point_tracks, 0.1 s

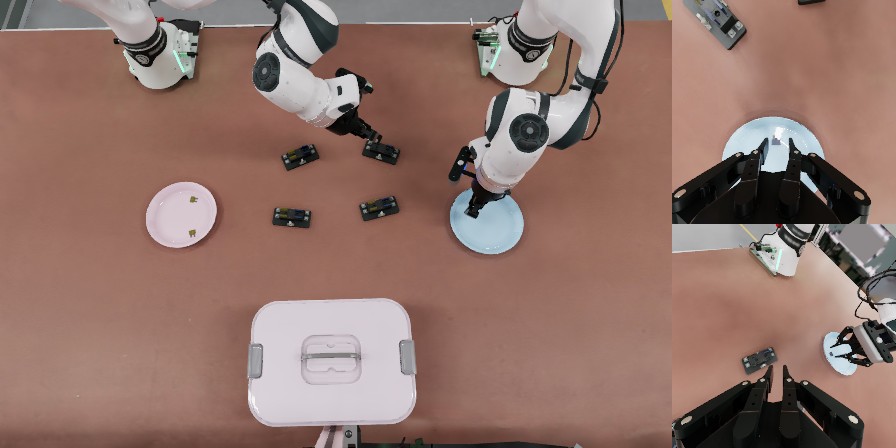R 92 -214 1022, 62 16 77, 61 51 -60, 18. L 348 -46 1068, 2 33 94, 48 -83 28, 35. Camera 1034, -2 -35 -94
0: (344.0, 119.2, 0.930)
1: (368.7, 133.4, 1.034)
2: (379.1, 139.5, 1.011)
10: (487.9, 186.3, 0.954)
11: (476.8, 197.0, 1.076)
12: (468.4, 214.8, 1.060)

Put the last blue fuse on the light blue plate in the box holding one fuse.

0: (344.0, 119.2, 0.930)
1: (368.7, 133.4, 1.034)
2: (379.2, 139.4, 1.011)
10: (485.0, 187.5, 0.954)
11: (474.9, 198.9, 1.075)
12: (466.6, 216.6, 1.059)
